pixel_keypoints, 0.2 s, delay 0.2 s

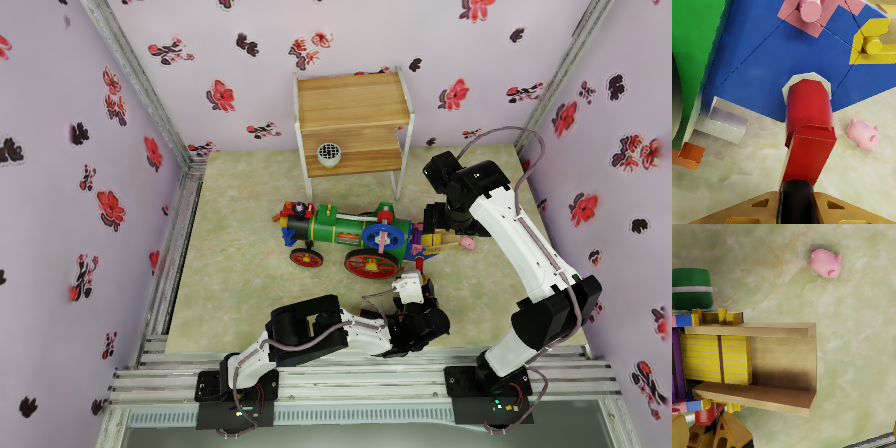R 279 12 841, 23 31 92, 97 4 -25, 88. L 220 145 934, 28 -67 69, 87 -13 -47, 13. Camera 961, -2 -53 -85

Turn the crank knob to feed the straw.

R623482500594506501644509499 L584641487595581487586582484
